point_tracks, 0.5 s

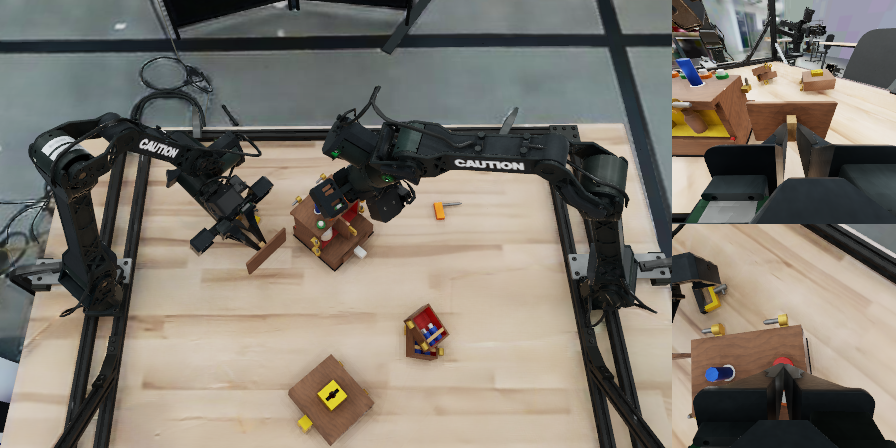R 11 -71 1010, -41 12 90, 75 -52 41, 0. L -142 38 1029, 70 72 3, -67 67 -32, 10. Camera 1022, -1 -42 -91
0: (373.1, 171.4, 0.901)
1: (338.0, 187.8, 1.005)
2: (346.1, 182.5, 1.014)
10: (214.5, 198.1, 1.026)
11: (253.9, 249.8, 1.025)
12: (265.3, 239.0, 1.034)

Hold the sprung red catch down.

0: (373.0, 171.2, 0.901)
1: (337.8, 187.7, 1.005)
2: (346.0, 182.3, 1.014)
10: (217.7, 194.5, 1.034)
11: (259.0, 243.6, 1.031)
12: (266.6, 236.4, 1.037)
